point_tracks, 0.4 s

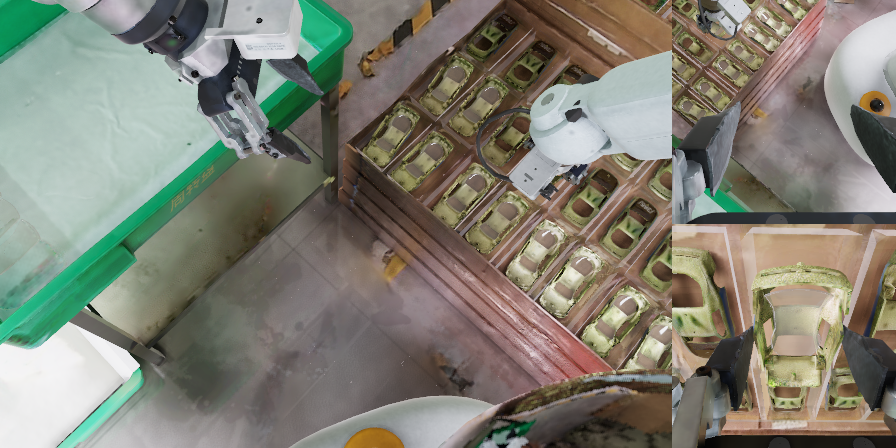R 367 -100 1042, 26 8 96, -72 -65 24, 55. L -24 -91 550, 57 35 74, -11 93 -36, 70. Camera 1213, 0 -35 -94
0: (558.0, 151.9, 0.927)
1: (569.4, 179.3, 1.033)
2: (533.7, 151.9, 1.052)
10: (213.8, 47.8, 0.461)
11: (303.5, 167.8, 0.534)
12: (315.6, 80.5, 0.567)

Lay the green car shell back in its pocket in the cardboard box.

0: (555.5, 154.5, 0.936)
1: (557.1, 173.7, 1.048)
2: (541.2, 161.5, 1.056)
10: (213.1, 48.0, 0.462)
11: (302.9, 167.7, 0.535)
12: (315.0, 80.9, 0.567)
